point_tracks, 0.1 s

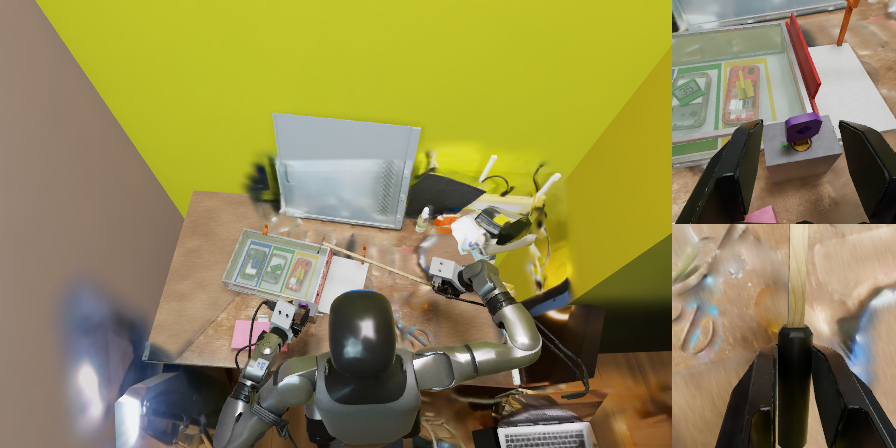R 279 173 1089, -41 35 84, 31 -81 49, 18. L -98 223 1073, 39 -47 79, 90 36 -23, 48. Camera 1156, -2 -50 -87
0: (470.0, 277.5, 0.988)
1: (438.0, 294.4, 1.079)
2: (440.6, 281.9, 1.098)
10: (276.0, 339.1, 0.979)
11: (310.4, 312.9, 1.065)
12: (288.0, 302.4, 1.081)

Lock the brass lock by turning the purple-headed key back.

0: (465.0, 275.1, 0.988)
1: (434.1, 288.9, 1.084)
2: (435.5, 282.4, 1.094)
10: (276.0, 341.5, 0.978)
11: (310.5, 313.8, 1.062)
12: (287.9, 303.6, 1.078)
